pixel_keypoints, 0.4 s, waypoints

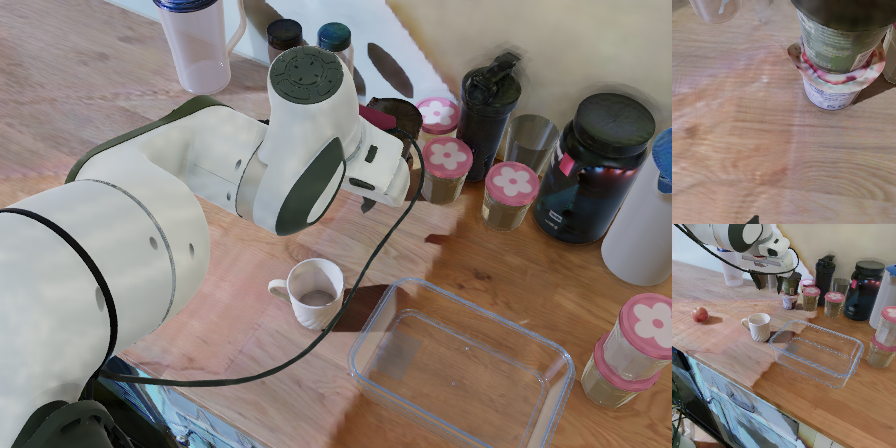R 3 -42 920, 9 29 95, 93 33 -18, 78. Camera 882, 0 -59 -81

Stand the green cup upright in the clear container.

R463363526474375530522432504
